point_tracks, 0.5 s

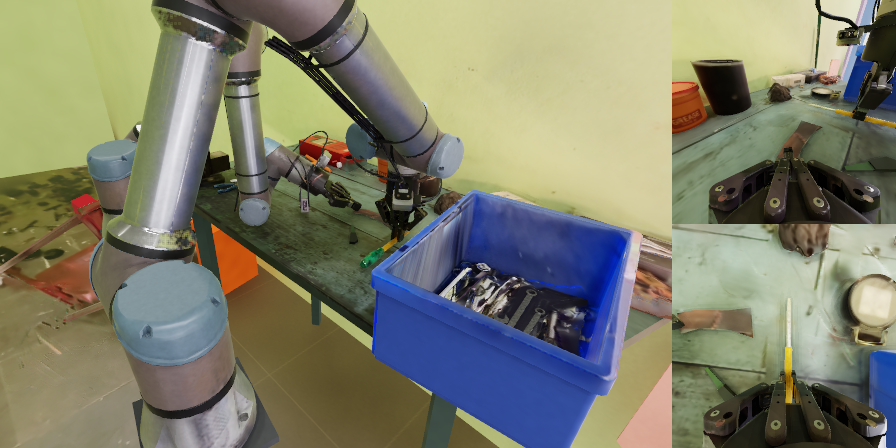R 153 29 931, -1 88 47, 78 30 -55, 11. L 59 -52 1100, 84 51 19, -9 48 -87, 0. Camera 503, 1 -88 -48
0: (402.3, 191.0, 0.874)
1: (392.5, 233.8, 0.939)
2: (403.3, 237.8, 0.922)
10: (321.3, 184.8, 1.076)
11: (356.0, 207.9, 1.091)
12: (356.3, 204.9, 1.108)

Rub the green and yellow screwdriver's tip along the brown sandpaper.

0: (402.2, 193.4, 0.877)
1: (394.2, 236.6, 0.939)
2: (401.2, 239.2, 0.928)
10: (321.2, 179.2, 1.068)
11: (356.2, 202.5, 1.082)
12: (356.5, 199.5, 1.100)
